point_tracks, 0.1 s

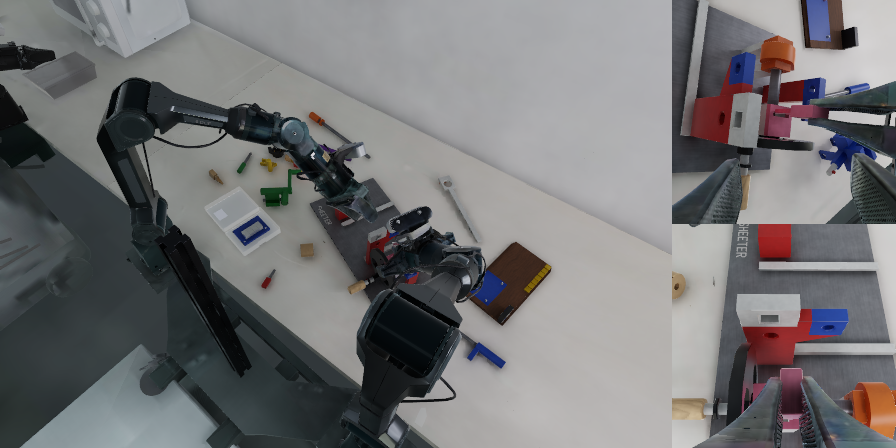R 132 51 911, -32 -7 95, 88 -40 26, 11. L 54 -21 896, 64 65 41, 47 9 -88, 59. Camera 907, 0 -58 -81
0: (430.3, 257.4, 0.798)
1: (393.8, 252.1, 0.907)
2: (406.4, 245.9, 0.915)
10: (324.3, 172.0, 0.847)
11: (373.5, 215.0, 0.862)
12: (353.0, 212.2, 0.931)

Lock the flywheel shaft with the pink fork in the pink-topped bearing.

0: (429.4, 259.7, 0.805)
1: (395.1, 253.8, 0.916)
2: (403.3, 249.8, 0.921)
10: (324.3, 172.0, 0.847)
11: (373.5, 215.0, 0.862)
12: (352.9, 212.2, 0.931)
